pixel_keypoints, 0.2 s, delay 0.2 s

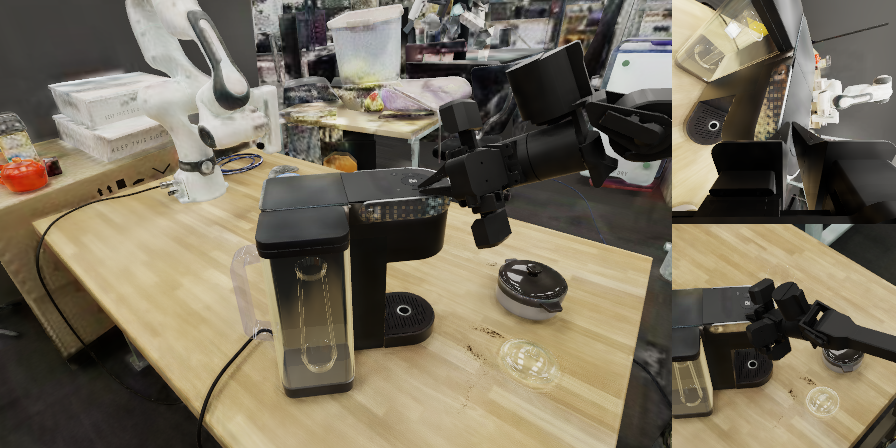R 130 -53 514, -69 17 71, -28 -96 -4, 3. Camera 536, -5 -86 -50

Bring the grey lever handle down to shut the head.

R717365414622437429612384427
